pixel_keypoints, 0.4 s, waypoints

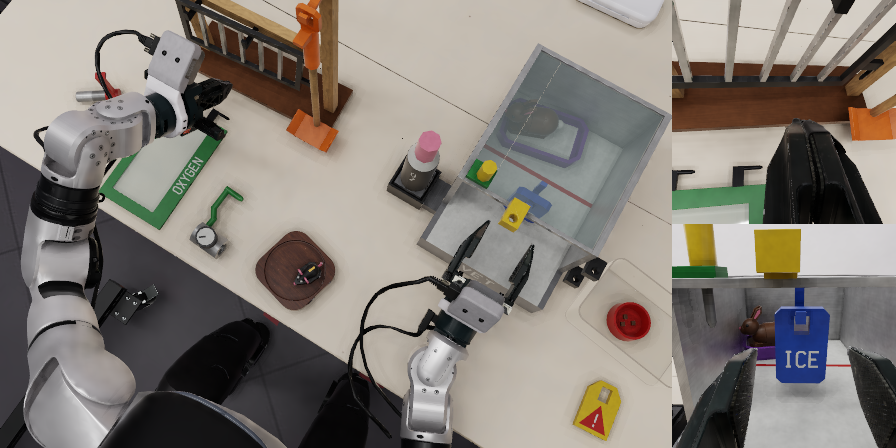R 204 20 749, 51 -86 -1, 86 50 -12, 55. L -144 -176 802, 55 -43 71, 81 48 -33, 0. Camera 849, 0 -24 -97

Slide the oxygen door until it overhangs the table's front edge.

R618656501639503503697553503 L333354515387304529374301526
